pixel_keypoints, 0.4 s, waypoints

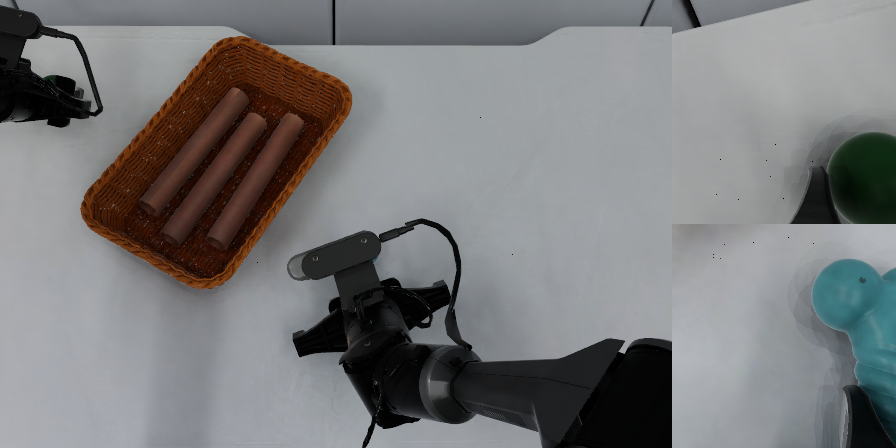R 31 76 974, -5 -22 98, 94 -34 -3, 23. L -334 -155 1079, 17 -17 97, 96 24 -13, 58. Camera 931, 0 -46 -89

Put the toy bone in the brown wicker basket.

R514599424485565433519540434 L170316522250318520193298519
